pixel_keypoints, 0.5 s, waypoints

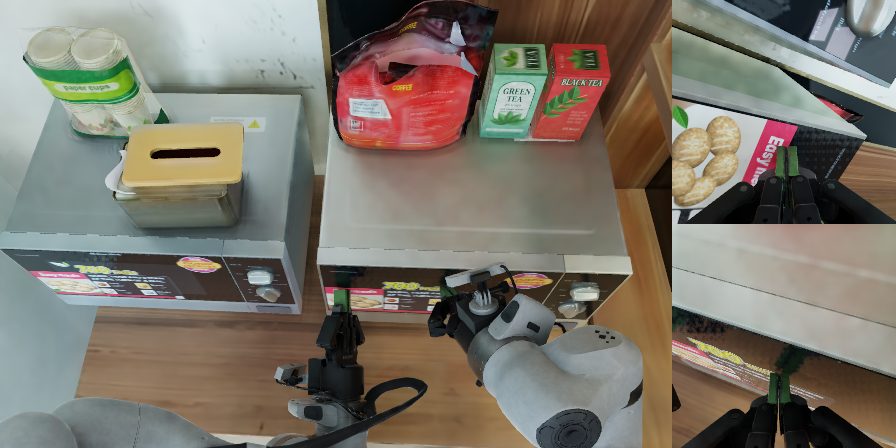R 185 116 948, -22 -34 91, 95 -30 12, 0. L 10 126 990, 0 -99 15, -48 -13 -87, 0. Camera 1122, -6 -48 -88

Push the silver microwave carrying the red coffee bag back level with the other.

R648636509612584507626577506 L501687513496582508504582513
